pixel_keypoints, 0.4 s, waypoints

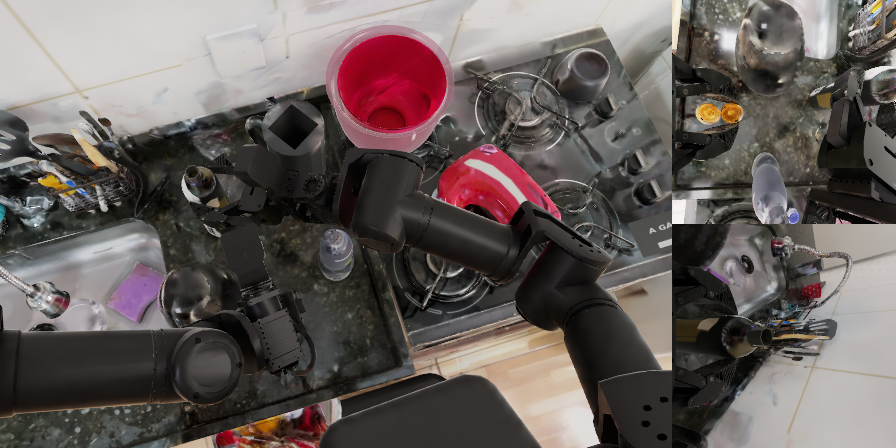R -226 -61 934, -86 -12 50, 29 -92 28, 59. L -104 132 901, -12 3 99, 93 -33 12, 28. Camera 1170, 0 -30 -95

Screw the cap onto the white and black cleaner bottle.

R421454500361461506369430494 L392574408408559419394563423
